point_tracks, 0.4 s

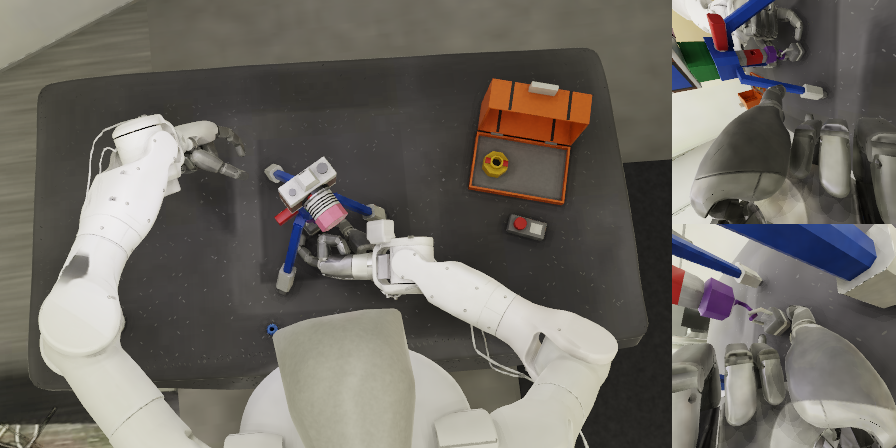R -36 7 1544, -52 -73 45, 84 -52 12, 55, tips -53 -65 199, -51 -129 198, -23 -77 97, -4 -81 91, 15 -88 82. L -179 -106 1462, 62 52 60, -19 -64 75, 58, tips -50 65 200, -49 135 199, -21 75 100, -1 76 94, 18 83 84. Camera 1538, 0 -24 -97
0: (349.9, 274.6, 1.490)
1: (301.0, 237.8, 1.539)
2: (333.8, 217.6, 1.548)
3: (-0.053, -0.065, 0.199)
4: (-0.051, -0.129, 0.198)
5: (-0.023, -0.077, 0.097)
6: (-0.004, -0.081, 0.091)
7: (0.015, -0.088, 0.082)
10: (191.4, 127.9, 1.390)
11: (236.7, 154.0, 1.491)
12: (240.9, 178.9, 1.432)
13: (-0.050, 0.065, 0.200)
14: (-0.049, 0.135, 0.199)
15: (-0.021, 0.075, 0.100)
16: (-0.001, 0.076, 0.094)
17: (0.018, 0.083, 0.084)

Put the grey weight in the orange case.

0: (348.4, 272.3, 1.492)
1: (299.1, 236.0, 1.541)
2: (332.8, 215.2, 1.551)
4: (-0.050, -0.129, 0.198)
10: (191.3, 127.9, 1.390)
11: (236.6, 154.1, 1.491)
12: (240.8, 178.9, 1.433)
14: (-0.050, 0.136, 0.199)
